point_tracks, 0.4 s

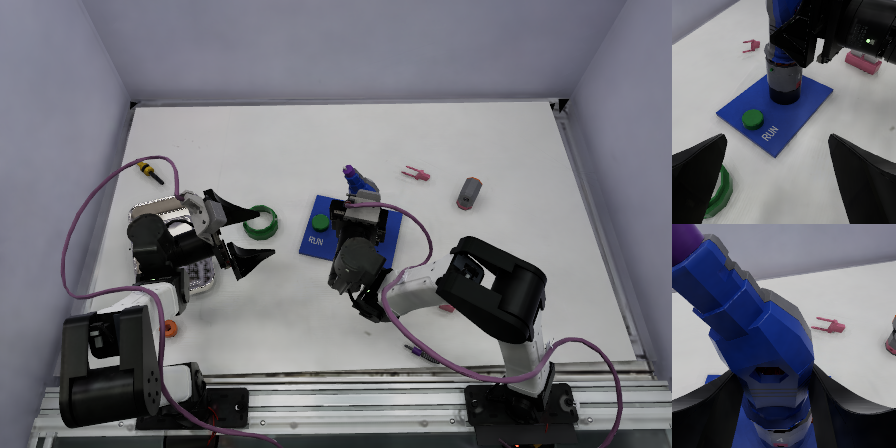R 56 -43 956, 22 -87 45, 98 19 -10, 51. L -142 15 907, 91 -35 20, 40 79 -46, 86. Camera 969, 1 -50 -87
0: (352.0, 256.9, 0.901)
1: (346.7, 198.9, 0.959)
2: (382.0, 205.7, 0.952)
10: (197.6, 255.5, 0.883)
11: (269.6, 255.3, 0.883)
12: (250.8, 210.2, 0.932)

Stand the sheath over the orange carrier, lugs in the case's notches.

0: (352.5, 254.9, 0.905)
1: (358.3, 199.5, 0.961)
2: (373.2, 202.6, 0.958)
10: (197.6, 255.5, 0.883)
11: (269.6, 255.4, 0.883)
12: (250.8, 210.1, 0.932)
